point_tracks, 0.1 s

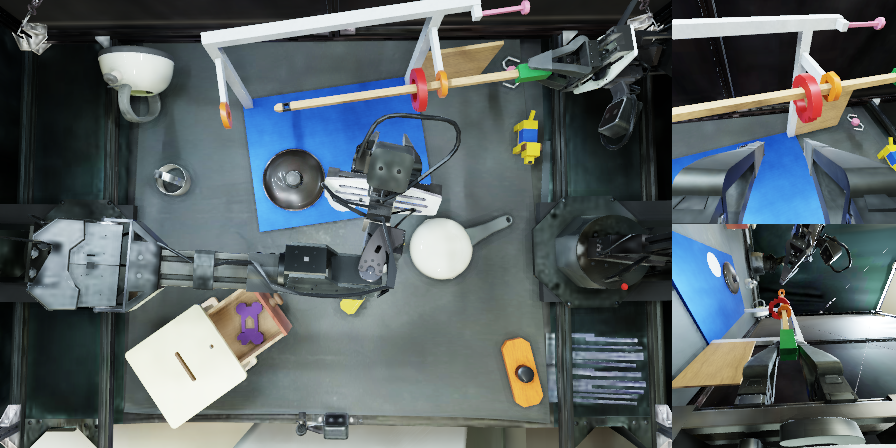R 283 -230 657, -99 15 -1, -1 -7 -100, 20. L 78 -120 647, 19 -86 48, 98 18 -8, 33. Camera 870, -1 -6 -100
0: (610.9, 54.4, 0.657)
1: (524.1, 72.0, 0.676)
2: (535.7, 60.5, 0.637)
10: (378.0, 210.9, 0.589)
11: (408.8, 143.4, 0.645)
12: (372.2, 137.4, 0.649)

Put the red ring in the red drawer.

0: (610.8, 54.3, 0.657)
1: (525.8, 70.2, 0.670)
2: (533.7, 62.3, 0.643)
10: (389.4, 206.6, 0.610)
11: (418.5, 139.6, 0.662)
12: (382.0, 132.8, 0.664)
